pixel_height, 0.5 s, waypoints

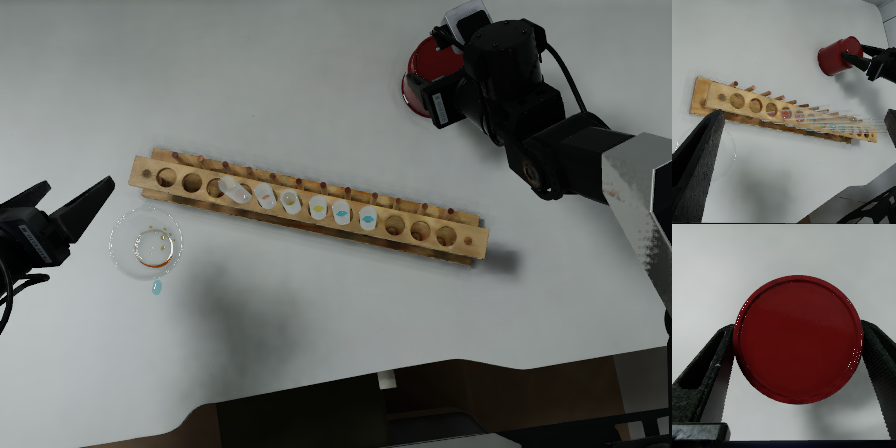R 124 854 333, -33 71 63, 89 1 46, 70. L -235 670 144, 47 49 73, 78 -61 -9, 94. Camera 935, 0 99 17, 100 0 0

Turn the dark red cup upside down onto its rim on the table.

R444064089499500500525 L070191265500500500501
